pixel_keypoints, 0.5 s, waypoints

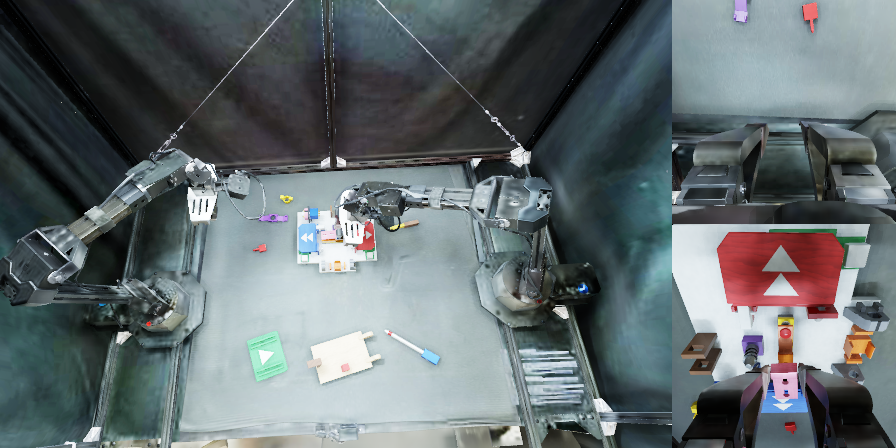R 6 24 1066, -26 43 87, 3 90 -43, 24. L -315 -30 982, 2 44 90, 7 89 -44, 25. Camera 1036, -2 -43 -90

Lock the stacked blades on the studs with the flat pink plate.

R516491521505515514505524524 L362446500377496498379469502
